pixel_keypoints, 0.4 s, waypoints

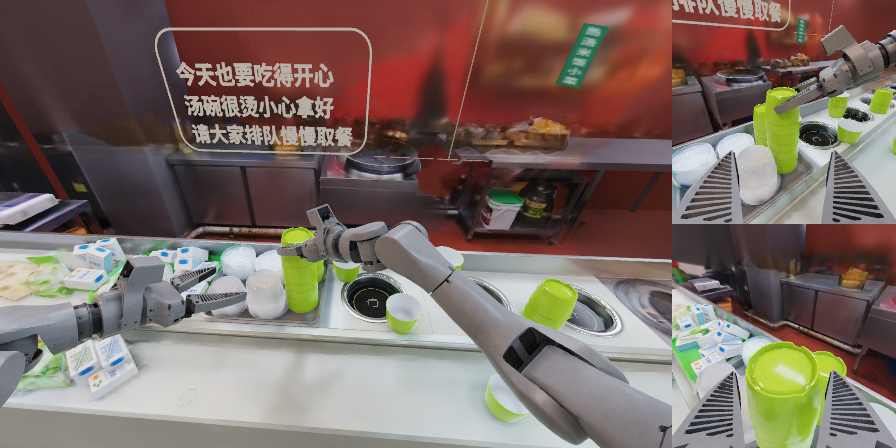R -112 56 802, -55 5 83, 78 -33 53, 117. L -260 141 645, 59 -6 81, 77 35 -53, 119. Base. Camera 734, 0 -84 -54

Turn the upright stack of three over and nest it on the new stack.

R502536430456549435499520444 L338609500410610497375568503 B500500500
